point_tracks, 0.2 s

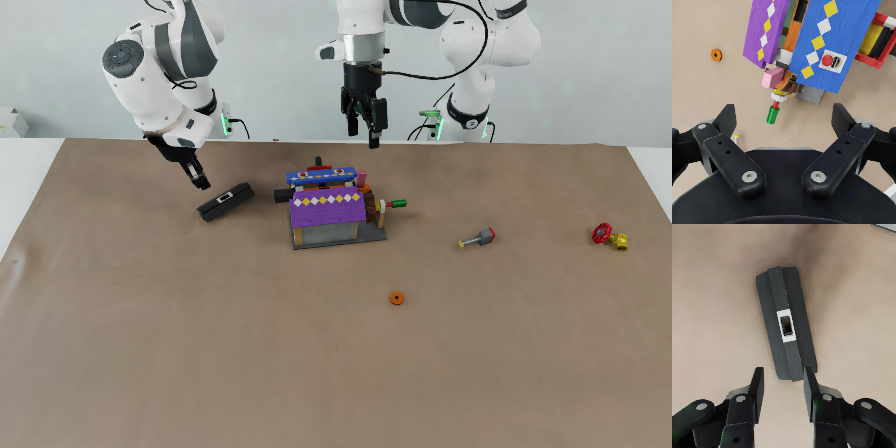R -305 -101 992, 11 47 87, 48 74 -46, 34. L 58 -174 928, 4 86 51, -44 -44 78, 88. Camera 853, 3 -60 -80
0: (179.5, 146.4, 0.887)
1: (197.7, 171.3, 1.004)
2: (205.9, 188.0, 0.979)
10: (362.8, 84.4, 0.866)
11: (351.7, 134.8, 0.970)
12: (376.3, 149.9, 0.886)

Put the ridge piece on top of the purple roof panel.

0: (187.4, 152.5, 0.911)
1: (205.6, 176.3, 1.028)
2: (216.1, 190.9, 1.004)
10: (384.8, 74.7, 0.851)
11: (368.8, 126.1, 0.955)
12: (399.5, 141.2, 0.877)
